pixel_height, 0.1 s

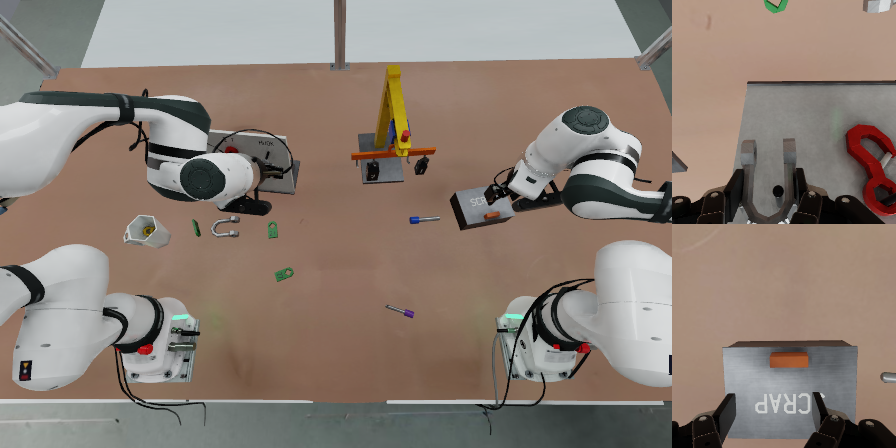R 470 813 383, 3 100 1, -98 3 -18, 68. L -202 742 445, 6 83 55, -99 0 11, 47. Camera 935, -1 93 36, 100 1 0

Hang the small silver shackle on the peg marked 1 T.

R501199122500500500501 L262174198499500500461
